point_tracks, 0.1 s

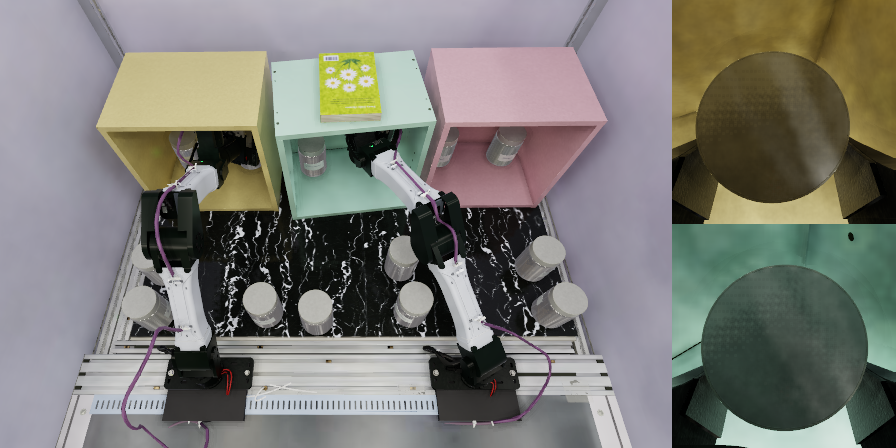R 116 -225 1127, 34 -44 83, 92 36 -18, 81. L -257 -225 1134, 31 -54 78, 94 31 -16, 80. Camera 974, -1 -49 -87
0: (364.5, 158.6, 1.027)
1: (359.8, 140.8, 1.136)
2: (392.3, 152.0, 1.117)
10: (225.7, 164.3, 1.041)
11: (263.3, 151.7, 1.126)
12: (232.3, 142.2, 1.142)

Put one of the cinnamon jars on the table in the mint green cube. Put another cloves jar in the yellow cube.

0: (364.9, 160.3, 1.041)
1: (365.1, 145.9, 1.150)
2: (387.5, 152.4, 1.135)
10: (227.6, 163.1, 1.047)
11: (259.8, 149.4, 1.136)
12: (238.4, 143.5, 1.148)
